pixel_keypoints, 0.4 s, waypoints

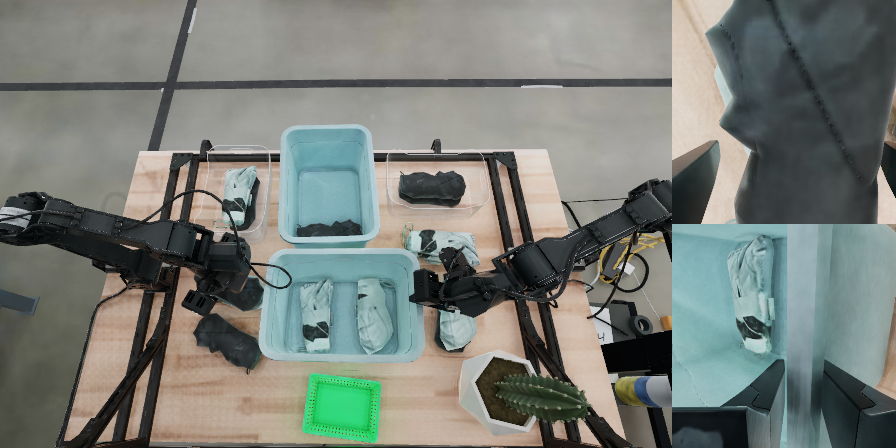R 166 156 762, -67 28 68, 74 29 61, 16. L -258 141 889, 13 46 88, -40 84 -38, 80. Camera 934, -1 -41 -91

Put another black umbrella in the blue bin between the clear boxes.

R634600500577612506584614494 L372562504388602515398576492
